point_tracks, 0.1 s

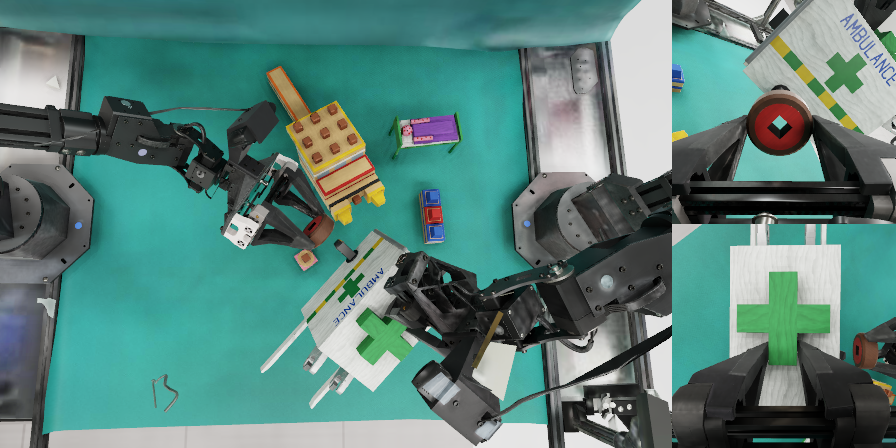R 78 111 534, -53 24 81, -71 -64 -27, 22. L -34 5 627, 84 52 12, -29 63 -72, 51. Camera 826, 5 -18 -98
0: (483.6, 309.0, 0.437)
1: (414.4, 328.5, 0.540)
2: (390.4, 307.6, 0.528)
10: (235.4, 180.9, 0.613)
11: (302.4, 244.6, 0.602)
12: (319.2, 211.8, 0.653)

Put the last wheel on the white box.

0: (483.7, 309.2, 0.436)
1: (408.3, 323.4, 0.537)
2: (396.8, 313.4, 0.531)
10: (240.9, 180.7, 0.607)
11: (314.4, 233.9, 0.611)
12: (320.7, 220.5, 0.633)
